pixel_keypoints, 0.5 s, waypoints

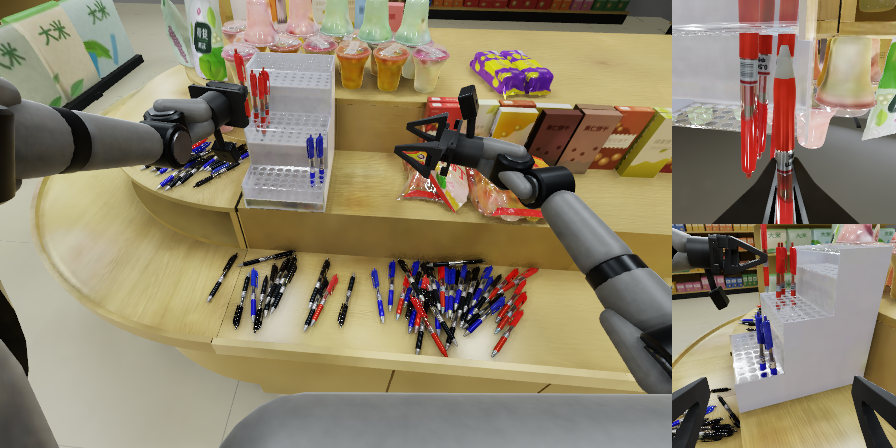R 135 -163 632, -92 -27 26, 38 -66 65, 89. L -186 -262 654, 26 -62 74, -96 -19 18, 9. Base. Camera 663, 0 -70 -72

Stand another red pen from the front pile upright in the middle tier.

R635393500 L377349526405312518414314521 B500500500
